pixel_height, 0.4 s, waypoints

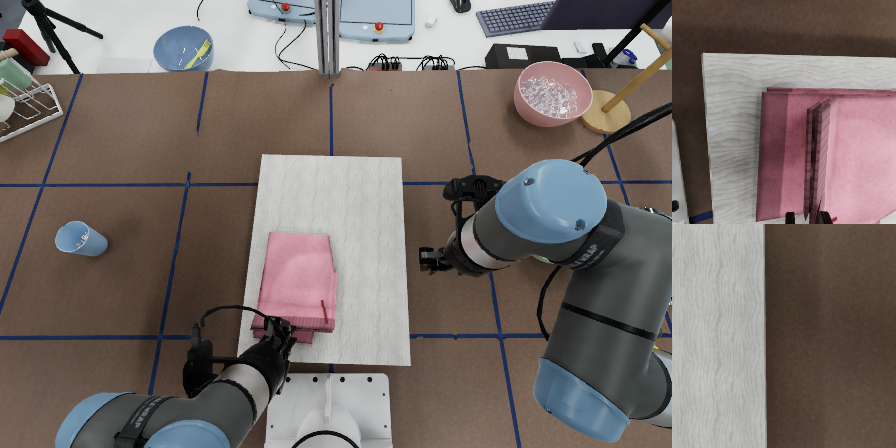R 197 577 123, 0 100 0, 100 0 -3, 52. L -91 642 9, 21 89 41, 3 -42 91, 20. Camera 797, 0 94 34, 100 0 0

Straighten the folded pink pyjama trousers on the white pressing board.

R446269220500500500500 L289338155500500500531
